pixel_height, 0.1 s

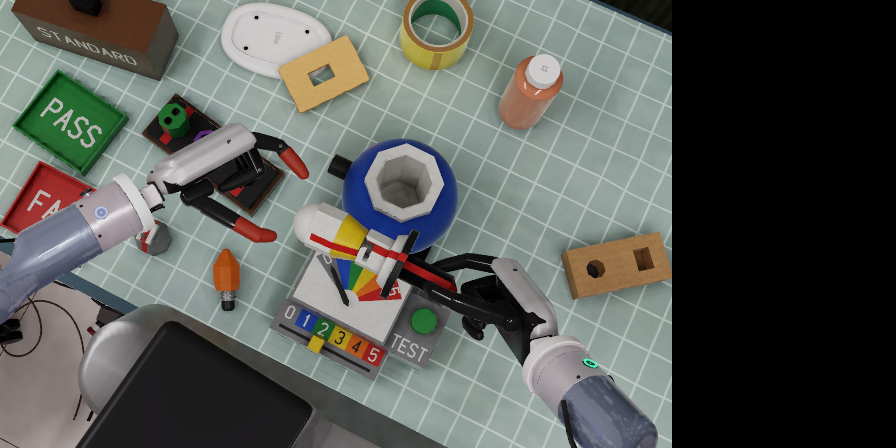R 97 818 130, -90 0 43, 30 73 62, 25, tips -13 73 144, -28 112 143, -27 76 81, -46 83 80, -63 89 75. L -56 819 211, 90 0 -44, 44 4 90, 63, tips 14 52 146, 28 130 144, 26 80 79, 43 81 74, 61 89 69. Camera 1109, 0 98 22, 100 0 0

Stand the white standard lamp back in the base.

R433275296501500500475t500500500i500500500 L283199293500500499507t500501500i500499500
